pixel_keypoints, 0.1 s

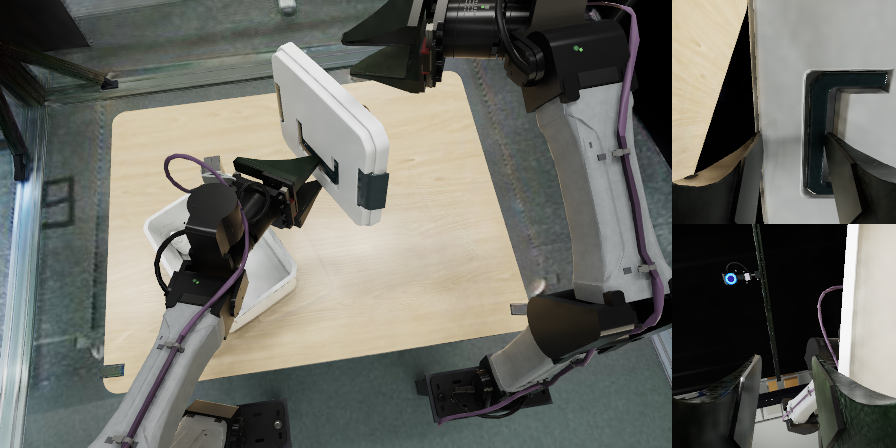R 26 -190 474, -95 -15 28, 19 41 89, 42. L -37 -76 654, 46 -71 54, -1 -61 -79, 49. Camera 826, 0 -34 -94

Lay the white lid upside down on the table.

R628252498510212491520280500 L426514461474406455476422408
